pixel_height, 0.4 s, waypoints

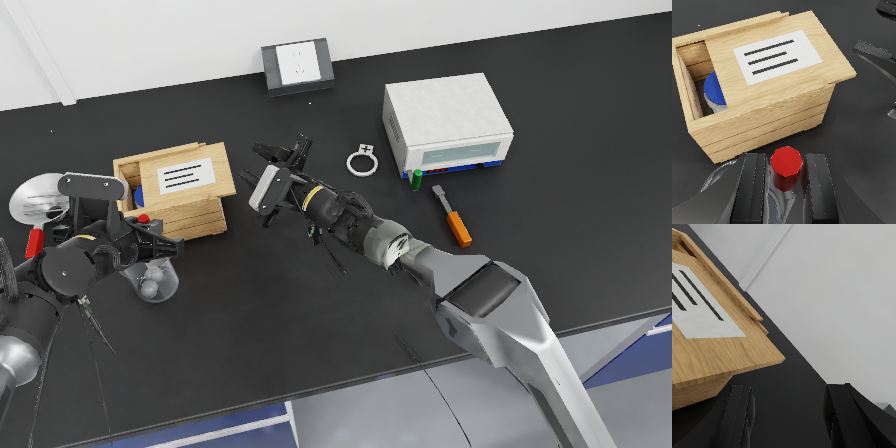R -138 662 578, -76 7 65, 46 -65 61, 33. L -265 587 399, 11 64 76, 99 0 -13, 15. Camera 778, 0 82 57, 100 0 0

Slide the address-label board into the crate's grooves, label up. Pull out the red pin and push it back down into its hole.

R241169111499501501501 L143226191500500500485
